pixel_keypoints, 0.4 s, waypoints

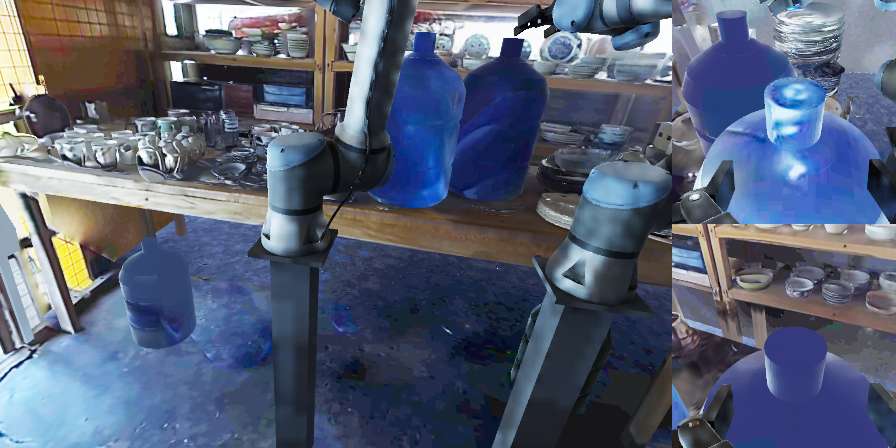R 509 -501 990, -23 1 97, 97 -6 23, 87. L 153 -492 977, 87 47 13, -9 42 -90, 88. Camera 407, 5 -90 -43

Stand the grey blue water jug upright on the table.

R750158437688199442727203446 L472212500512252512509250518
